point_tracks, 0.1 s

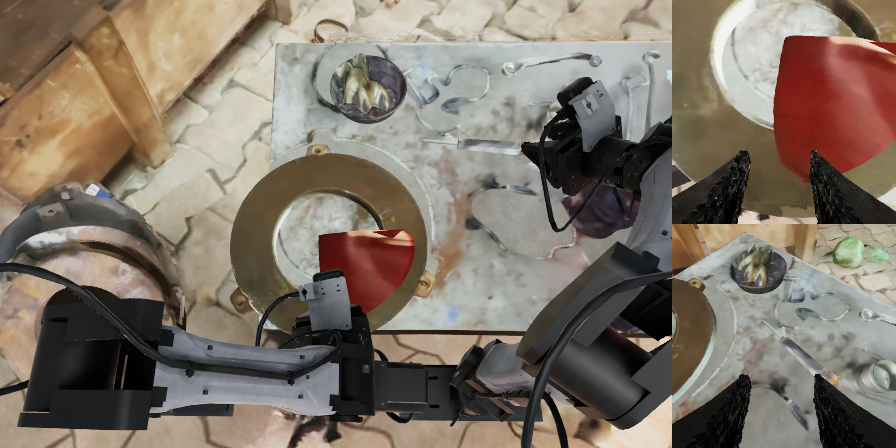R 290 -118 712, -48 -36 80, 79 -57 21, 45. L -9 131 747, -7 -33 94, 98 -19 1, 45. Camera 803, -1 -35 -94
0: (619.1, 163.4, 0.616)
1: (524.1, 153.7, 0.705)
2: (556.5, 128.8, 0.719)
10: (335.4, 359.3, 0.634)
11: (351.1, 308.1, 0.747)
12: (308.4, 316.2, 0.747)

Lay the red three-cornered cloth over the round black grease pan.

0: (619.0, 163.5, 0.616)
1: (523.8, 153.8, 0.705)
2: (556.5, 128.7, 0.719)
10: (332.4, 355.2, 0.652)
11: (348.4, 305.5, 0.765)
12: (306.7, 314.2, 0.765)
